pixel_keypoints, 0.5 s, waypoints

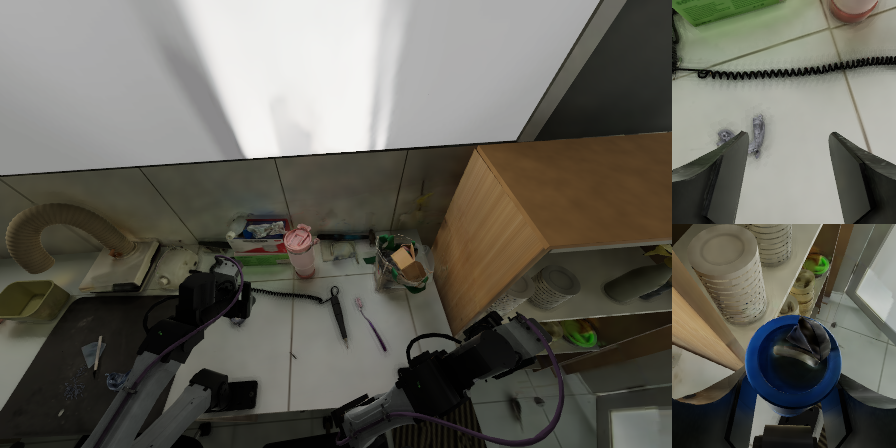R 364 254 556, 87 -16 46, 43 70 -57, 47. L -276 215 746, 21 -19 96, 97 17 -18, 65. Camera 884, -3 -62 -79

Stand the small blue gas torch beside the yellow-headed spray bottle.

R716670499738632472749646517 L380642500421615499393603501
